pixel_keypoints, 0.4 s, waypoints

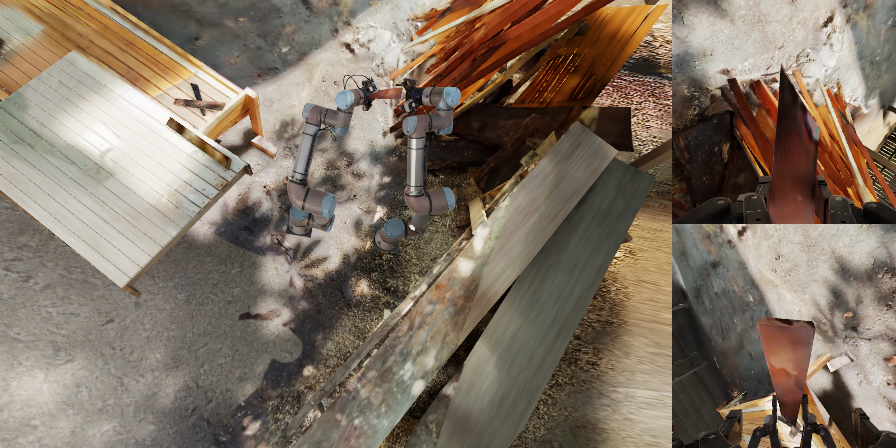R 288 -613 1713, -66 -27 70, 1 93 36, 88. L 180 -643 1785, 49 -36 80, -4 -92 -39, 38. Camera 1822, 8 -36 -93

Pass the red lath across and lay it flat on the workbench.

R579309495558290493558326495 L526310500536304504536311495
